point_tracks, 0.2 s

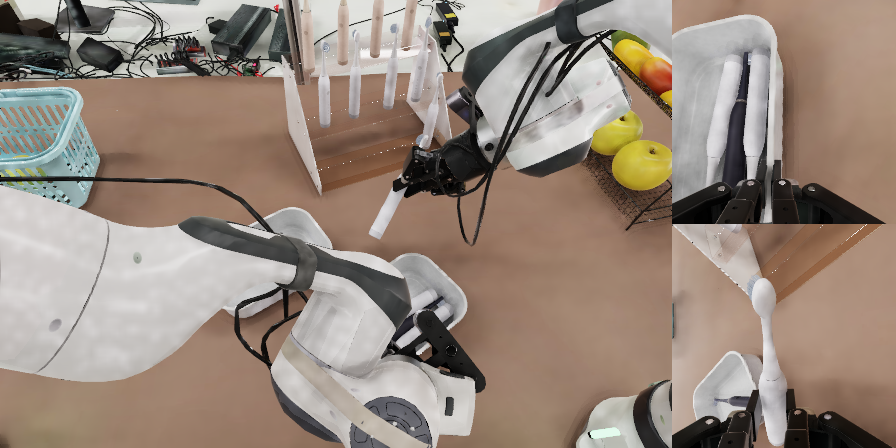R 125 -66 783, -62 30 72, 77 37 51, 23. L 113 231 709, 19 13 97, 59 78 -22, 8. Camera 769, 0 -59 -80
0: (460.2, 160.3, 0.697)
1: (396.9, 182.5, 0.772)
2: (413.3, 192.3, 0.794)
10: (401.4, 380.7, 0.592)
11: (409.9, 371.9, 0.706)
12: (399.3, 357.4, 0.712)

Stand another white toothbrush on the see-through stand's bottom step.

0: (462.0, 147.2, 0.717)
1: (404.6, 169.0, 0.801)
2: (412.0, 172.2, 0.813)
10: (401.5, 380.9, 0.592)
11: (415.9, 380.2, 0.702)
12: (393.5, 349.6, 0.715)
